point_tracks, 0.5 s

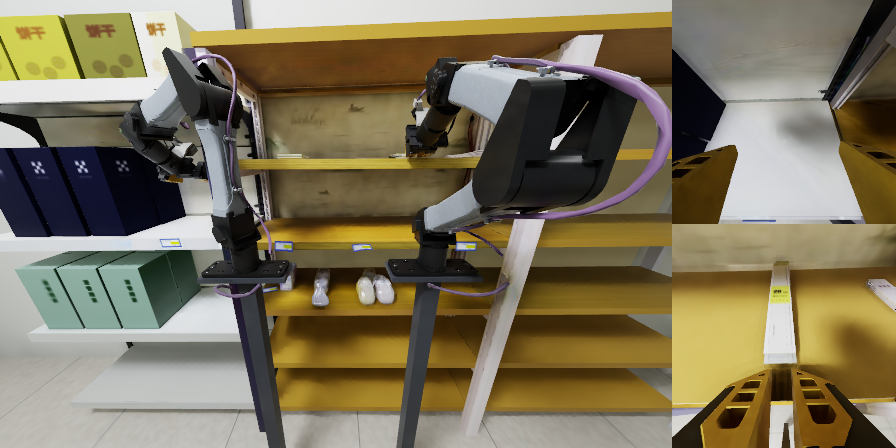R 239 -213 600, 3 20 98, 100 0 -3, 15. L -504 -161 709, 2 28 96, 100 -3 -1, 93. Camera 264, -2 -95 -31
0: (433.2, 126.2, 0.482)
1: (409.5, 153.3, 0.600)
2: (421.1, 153.2, 0.599)
10: (166.0, 158.8, 0.594)
11: (210.0, 178.4, 0.708)
12: (178.6, 179.3, 0.709)

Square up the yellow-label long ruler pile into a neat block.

0: (428.8, 128.2, 0.505)
1: (408.9, 154.5, 0.623)
2: (415.4, 154.4, 0.622)
10: (165.9, 158.8, 0.593)
11: (210.0, 178.4, 0.708)
12: (178.4, 179.3, 0.709)
